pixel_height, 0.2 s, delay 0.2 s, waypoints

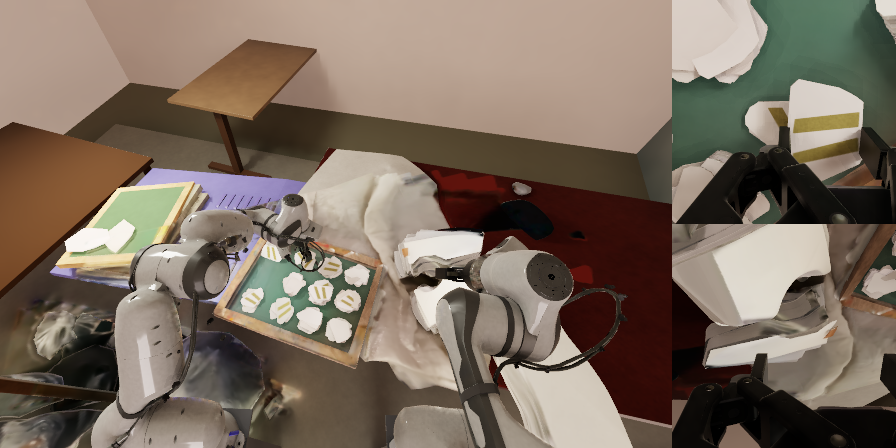R 314 693 385, 0 87 49, -100 -3 5, 89. L -139 1059 684, 2 100 2, -45 -1 89, 59. Camera 1094, 0 78 63, 100 1 0

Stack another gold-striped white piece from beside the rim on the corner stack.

R458275401500500500501 L290261070496501502485
